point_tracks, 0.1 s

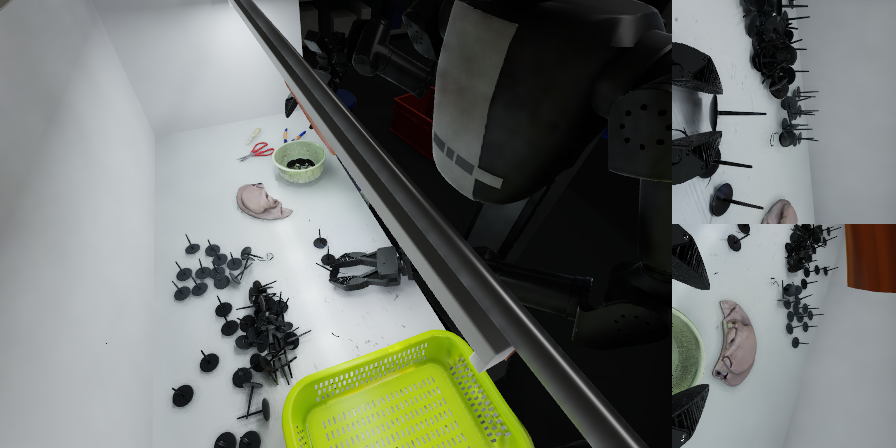R -114 -287 937, -52 85 2, -76 -47 45, 92. L -7 123 805, -96 15 22, 4 -73 68, 38. Camera 700, 0 -68 -74
0: (318.3, 89.6, 0.935)
1: (310.7, 131.8, 0.912)
2: (283.5, 118.8, 0.963)
10: (381.2, 267.4, 0.779)
11: (333.9, 263.8, 0.825)
12: (332.9, 283.2, 0.786)

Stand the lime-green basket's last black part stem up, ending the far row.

10: (380.7, 268.3, 0.785)
11: (333.6, 265.8, 0.828)
12: (332.7, 282.6, 0.794)
